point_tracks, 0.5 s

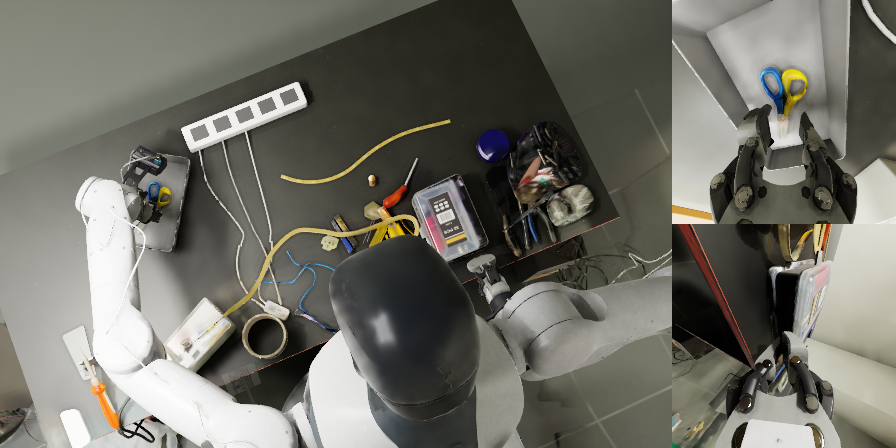R 302 77 1788, -33 -71 62, -18 -60 -78, 0. L -402 -32 1807, 8 2 100, 91 42 -8, 35. Camera 1800, 0 -19 -98
0: (503.6, 303.2, 1.713)
1: (478.0, 262.6, 1.795)
2: (477.6, 257.3, 1.780)
10: (130.8, 207.0, 1.688)
11: (160.2, 214.3, 1.805)
12: (137.8, 203.7, 1.809)

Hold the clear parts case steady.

0: (502.5, 303.5, 1.717)
1: (477.2, 263.1, 1.800)
2: (476.7, 257.8, 1.785)
10: (124.0, 201.1, 1.638)
11: (154.7, 208.5, 1.756)
12: (131.4, 197.7, 1.760)
